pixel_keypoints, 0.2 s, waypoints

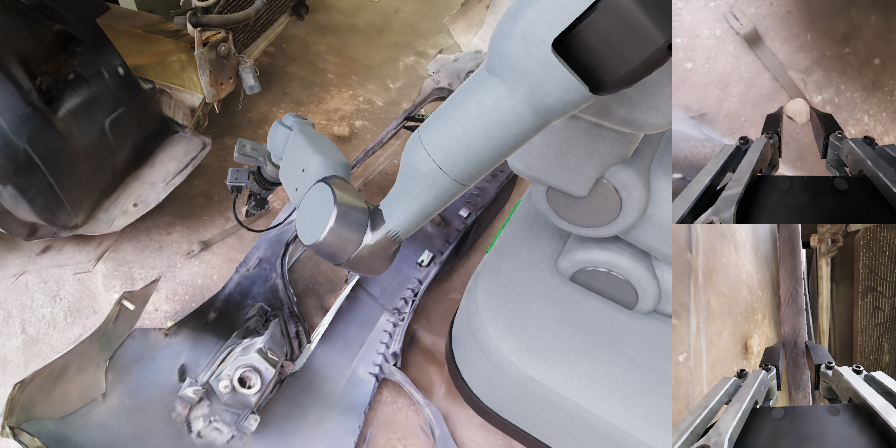R 181 -260 1279, -96 -12 24, -9 -70 -70, 23. L -207 -32 1167, -43 42 80, 2 -88 48, 26. Camera 954, 0 -64 -76

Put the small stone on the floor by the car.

R617355503570357498570348511 L439432515424460511422472522
